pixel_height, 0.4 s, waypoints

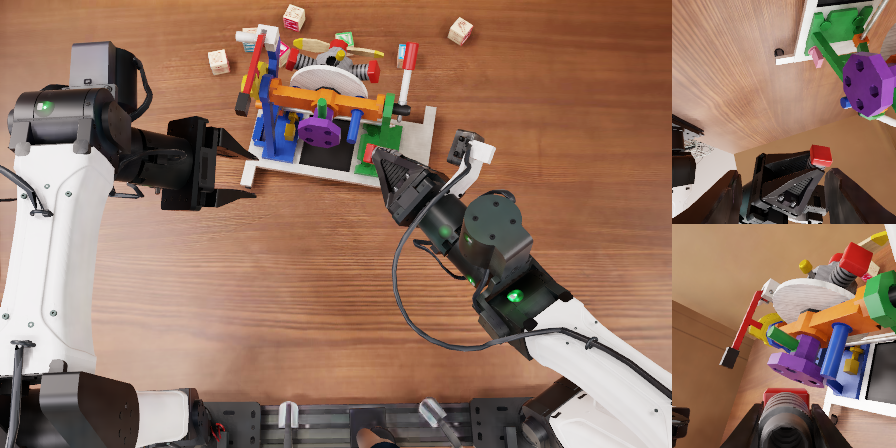R 57 653 288, -59 18 79, 53 82 21, 23. L -115 632 258, 69 71 14, 9 -28 96, 43. Camera 886, -1 95 30, 100 1 0

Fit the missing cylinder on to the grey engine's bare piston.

R308195208488471531488 L246184243495498503501
